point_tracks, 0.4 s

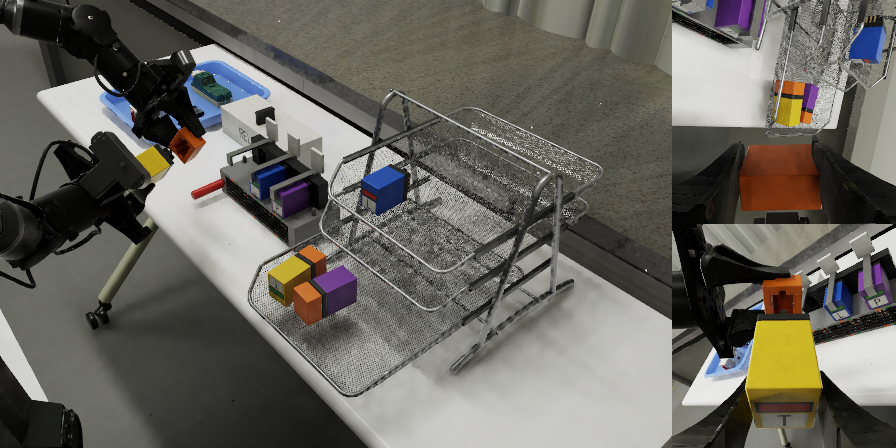R -273 -65 906, 33 -34 88, 66 75 5, 36. L -215 -126 979, 68 73 6, 54 -44 -72, 46. Camera 704, 1 -79 -61
0: (77.5, 204.1, 0.800)
1: (122.4, 161.2, 0.904)
2: (150.0, 192.1, 0.907)
10: (133.8, 78.3, 0.971)
11: (199.2, 126.7, 0.955)
12: (182.4, 150.2, 1.003)

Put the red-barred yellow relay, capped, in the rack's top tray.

0: (85.3, 200.2, 0.806)
1: (132.0, 162.7, 0.911)
2: (151.8, 184.2, 0.913)
10: (133.8, 78.4, 0.971)
11: (197.1, 129.8, 0.961)
12: (184.4, 147.5, 0.997)
